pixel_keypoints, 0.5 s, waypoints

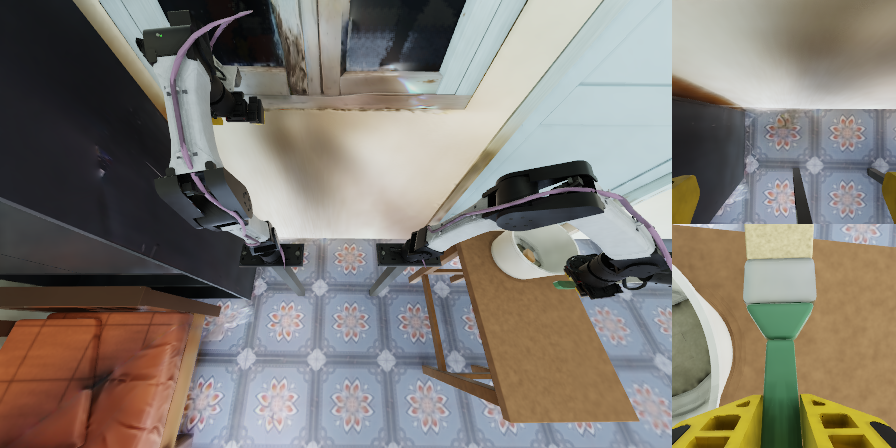R 663 165 597, 41 47 78, 8 84 -54, 18. L -262 -279 586, -2 -2 100, 100 -2 2, 94. Camera 770, 1 -45 -89

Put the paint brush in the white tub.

R756497469719527477726535493 L380308500
